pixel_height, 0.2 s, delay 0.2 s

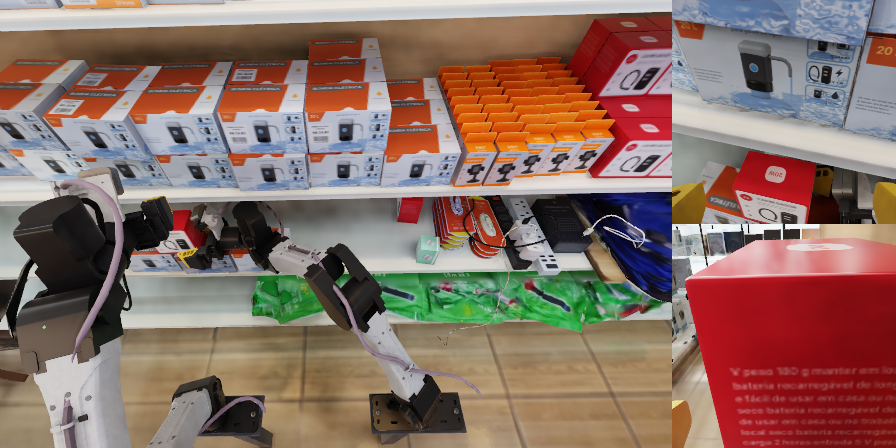R -371 630 453, -100 3 -3, -3 2 100, 85. L -355 401 357, -26 29 92, 96 0 27, 74. Camera 748, -1 78 62, 100 1 0

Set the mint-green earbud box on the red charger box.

R220228153503514503488 L131208347500500500499
